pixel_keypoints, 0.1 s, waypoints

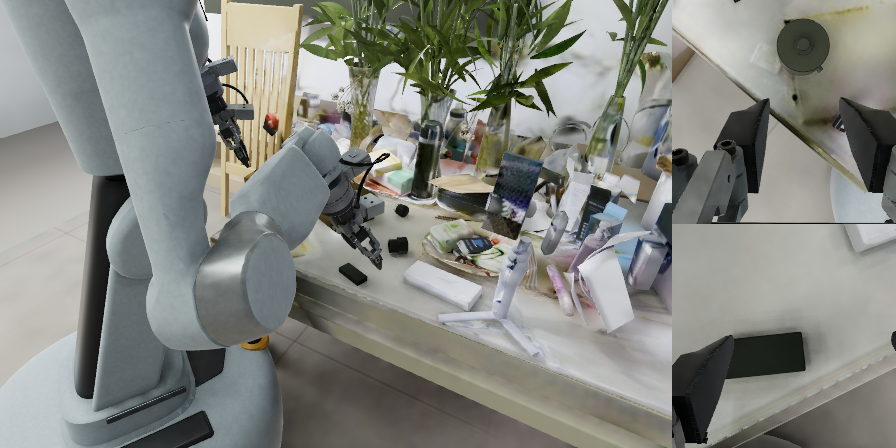R 66 70 919, 36 62 70, 56 45 -69, 86. L -230 -163 1107, 35 76 55, 17 53 -83, 41. Camera 631, 0 -84 -54

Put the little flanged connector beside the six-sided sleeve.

R502503528506539521534573530 L387361511408430510411415504
